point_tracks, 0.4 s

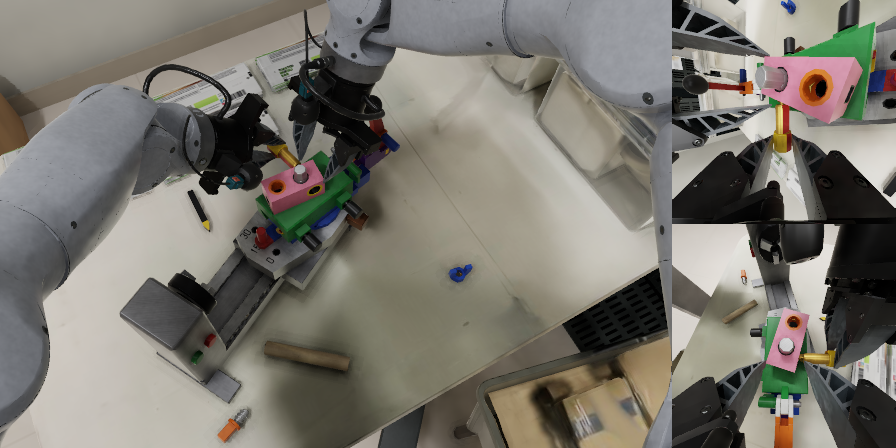R -28 -78 754, -31 67 68, -67 -66 34, 47. L -87 -108 790, 54 -9 84, -52 74 42, 21. Camera 809, 0 -46 -89
0: (343.5, 89.7, 0.673)
1: (331.6, 180.8, 0.743)
2: (298.1, 149.5, 0.765)
10: (210.6, 143.1, 0.690)
11: (266.5, 157.5, 0.799)
12: (280.6, 133.9, 0.782)

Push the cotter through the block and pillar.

0: (343.8, 89.8, 0.673)
1: (330.6, 179.7, 0.743)
2: (299.9, 151.1, 0.764)
10: (210.9, 143.2, 0.690)
11: (270.3, 151.6, 0.795)
12: (277.2, 140.1, 0.786)
